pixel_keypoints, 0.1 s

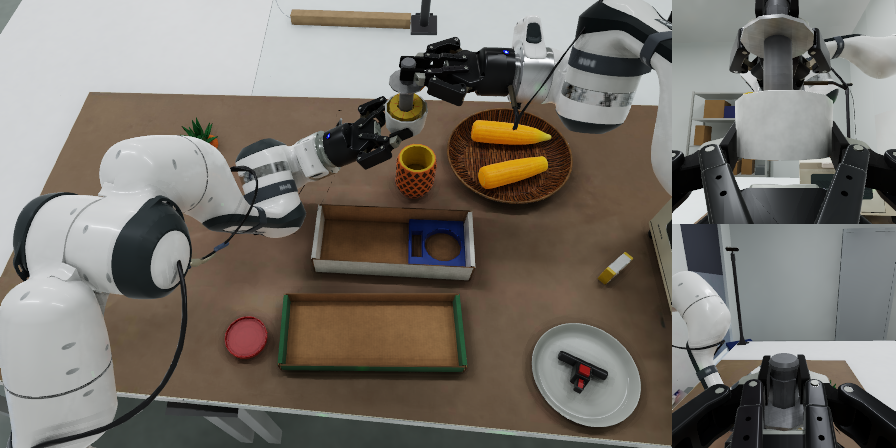R 115 -250 803, -100 -4 1, 4 -84 53, 25. L 128 -190 888, 82 -28 -50, -4 85 -53, 70. Camera 949, -6 -52 -85

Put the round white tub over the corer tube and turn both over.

R646273498571275506571262490 L516377502572357513571325489
